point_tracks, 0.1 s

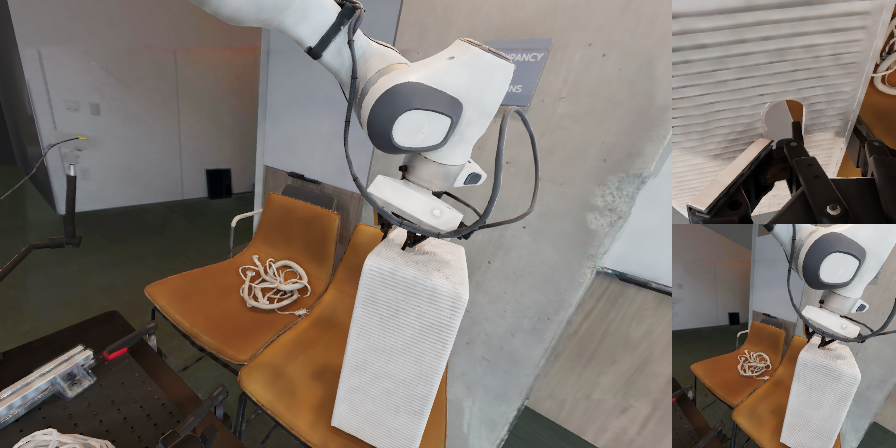R 121 40 538, -15 70 70, -83 -48 30, 39. Camera 541, 14 -93 -33
0: (415.3, 198.8, 0.454)
1: (407.0, 250.1, 0.529)
2: (381.7, 235.9, 0.546)

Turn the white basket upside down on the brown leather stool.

0: (427.8, 184.4, 0.440)
1: (409.3, 234.6, 0.521)
2: (400.2, 229.8, 0.527)
